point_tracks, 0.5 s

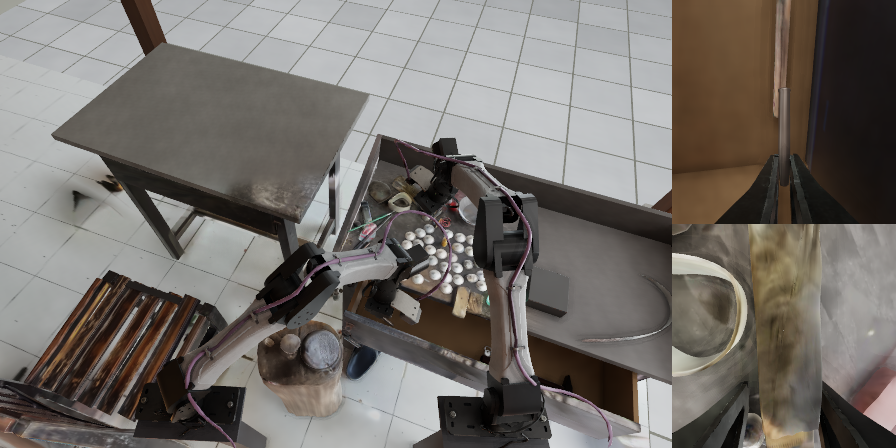R 260 -56 1085, -10 30 95, 76 -59 27, 43. L 114 232 986, -3 68 73, -38 67 -64, 7. Camera 881, 0 -57 -82
0: (442.0, 188.5, 0.971)
1: (418.8, 211.0, 1.077)
2: (434.1, 198.4, 1.094)
10: (385.4, 287.2, 0.898)
11: (378.0, 317.1, 0.978)
12: (381.1, 308.7, 0.995)

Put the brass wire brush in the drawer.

0: (442.1, 187.5, 0.972)
1: (424.3, 204.9, 1.084)
2: (429.2, 200.9, 1.089)
10: (385.0, 290.2, 0.919)
11: (377.3, 320.6, 0.996)
12: (381.8, 308.9, 1.019)
